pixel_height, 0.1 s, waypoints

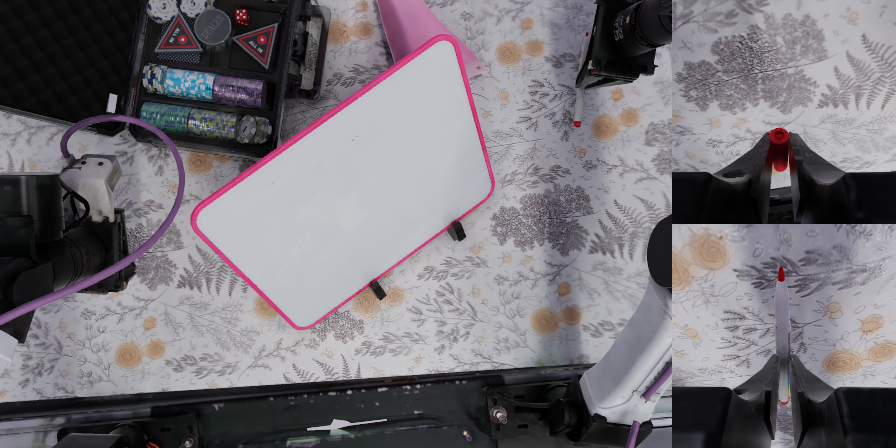R 344 703 257, -6 98 16, 99 8 -11, 9. L -290 668 -7, 8 97 22, 100 -7 -7, 10. Camera 754, -1 100 7, 100 1 0

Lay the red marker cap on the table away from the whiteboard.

R594072031496506491491 L118259022487502509490
